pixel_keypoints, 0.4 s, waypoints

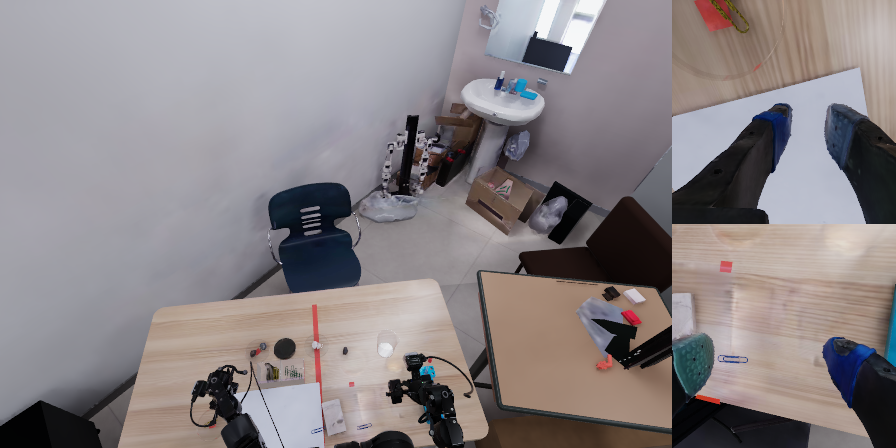R 193 483 1030, -31 25 92, 95 -1 32, 60. L -356 585 1124, -11 65 75, 18 -73 66, 19. Camera 1281, -3 -67 -74

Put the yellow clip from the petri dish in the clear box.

R585750500551741499576735501 L372766498378772497378795492
